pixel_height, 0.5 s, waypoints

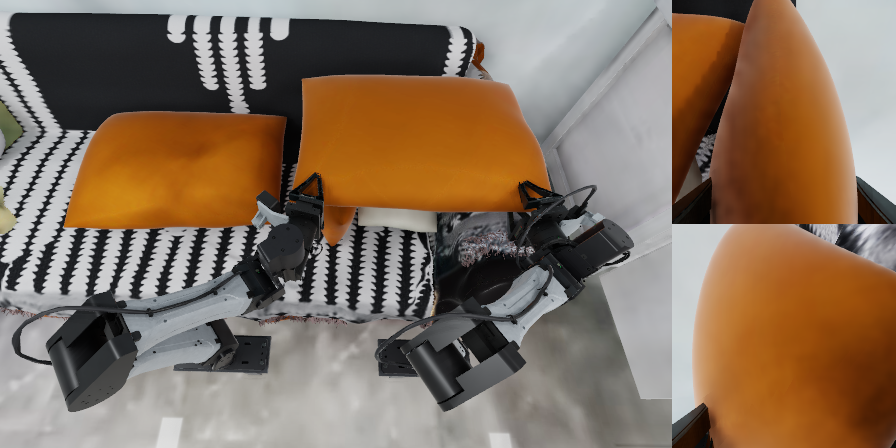R 387 598 374, -15 19 97, 9 98 -18, 68. L -31 597 388, 25 2 97, 1 -100 2, 63. Camera 849, 2 89 46, 100 -2 0

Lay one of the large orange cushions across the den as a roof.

R514198248499494502464 L313193231490495498462
